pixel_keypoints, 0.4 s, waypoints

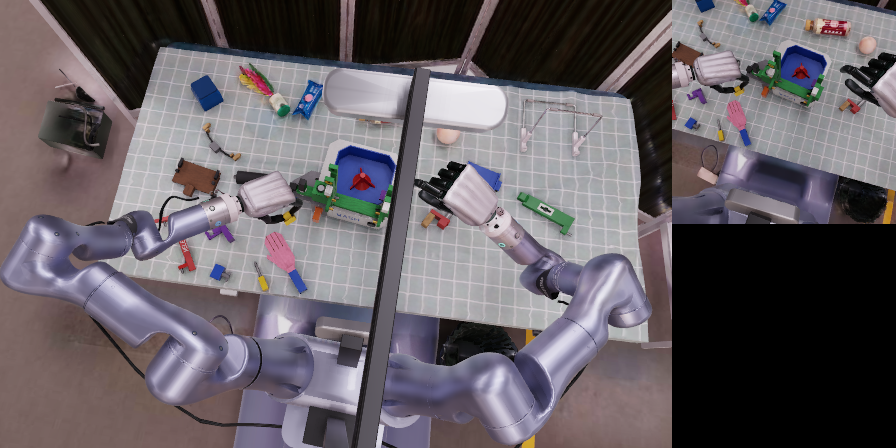R 155 -65 870, -88 3 48, -45 -36 -82, 39, tips -30 92 116, -48 123 138, -41 79 80, -55 82 68, -71 77 58. L -109 -19 1050, 35 52 78, 85 -52 -3, 15, tips 8 102 115, 30 113 145, 33 77 94, 46 80 80, 63 78 73. Camera 1177, 0 -28 -96

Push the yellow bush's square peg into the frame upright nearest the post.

R623425493563448494552432483t500500499i500499500m500500500 L440422476473475462464483463t500500500l500500500
